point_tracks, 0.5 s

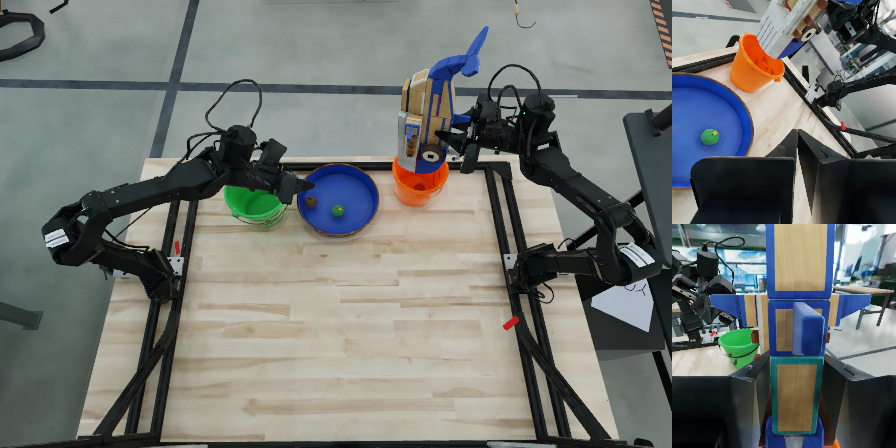R 237 -216 890, -95 -23 23, 31 -86 40, 31. L -60 -86 894, 91 11 40, 35 31 -88, 0. Camera 1021, -2 -43 -90
0: (496.7, 137.5, 0.863)
1: (439.0, 136.5, 0.880)
2: (443.6, 119.1, 0.900)
10: (256.7, 177.5, 0.845)
11: (310.7, 186.8, 0.885)
12: (308.1, 184.7, 0.903)

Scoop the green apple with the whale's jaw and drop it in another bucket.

0: (436.4, 150.8, 0.854)
1: (380.0, 148.3, 0.870)
2: (383.5, 135.5, 0.885)
10: (256.8, 177.4, 0.845)
11: (310.7, 186.8, 0.885)
12: (308.0, 184.7, 0.903)
